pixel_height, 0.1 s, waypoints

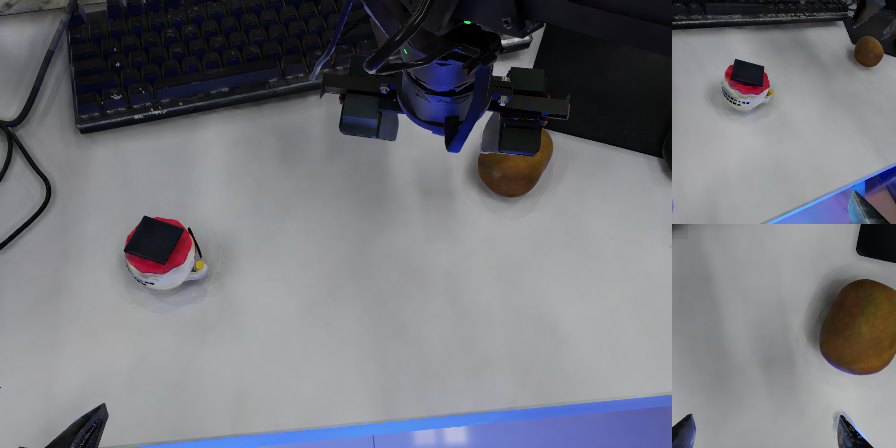R 80 527 434, 8 94 33, 99 -3 -17, 65. L -185 514 205, 43 39 81, 90 -30 -33, 83. Camera 624, 0 83 55, 100 0 0

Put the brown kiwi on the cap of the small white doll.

R495133082499529502519 L037408110
